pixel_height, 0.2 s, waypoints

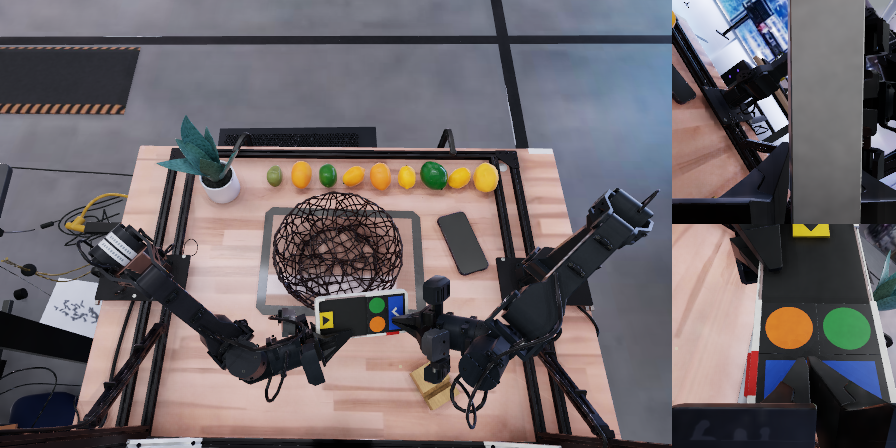R 115 768 150, -82 50 28, -4 -54 84, 0. L 18 788 130, 94 -1 33, 17 -83 -52, 13. Camera 1038, 0 91 41, 100 0 0

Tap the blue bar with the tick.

R397319264500500500500 L346334249501500501487
